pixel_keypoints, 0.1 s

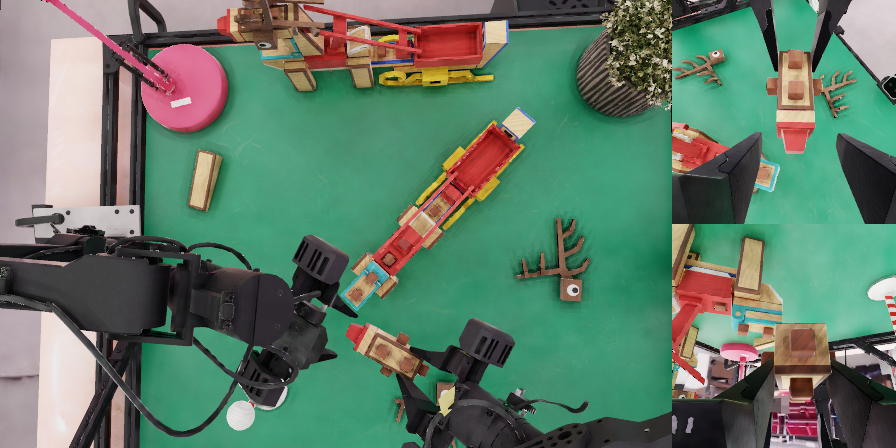R 88 167 598, -52 -29 80, -46 89 3, 31. L 2 124 583, 72 35 61, -45 89 3, 47. Camera 822, -13 -5 -99

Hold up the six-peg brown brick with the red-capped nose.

R651805500581691500567732500 L428627520497706516525624515
